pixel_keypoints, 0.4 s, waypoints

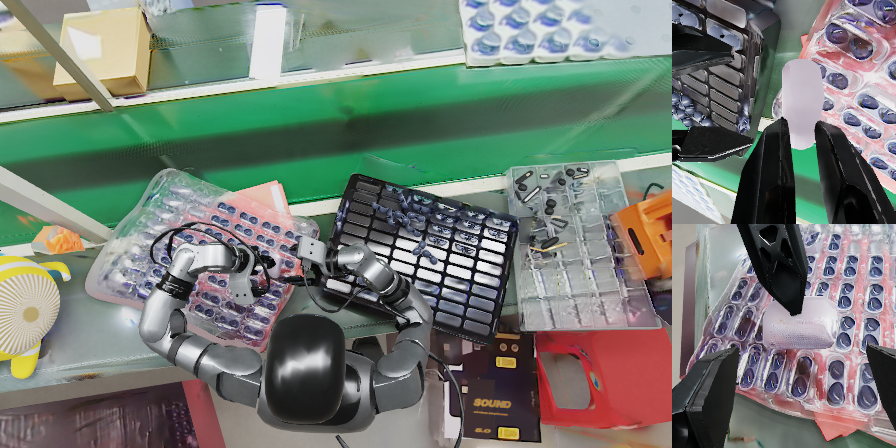R -105 92 967, -89 11 44, 12 -89 45, 70. L -154 90 967, 44 16 88, -90 11 43, 14. Camera 1139, 0 -30 -95

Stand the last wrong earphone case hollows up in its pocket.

R486556519437590515446535523 L399552500428560498438558501
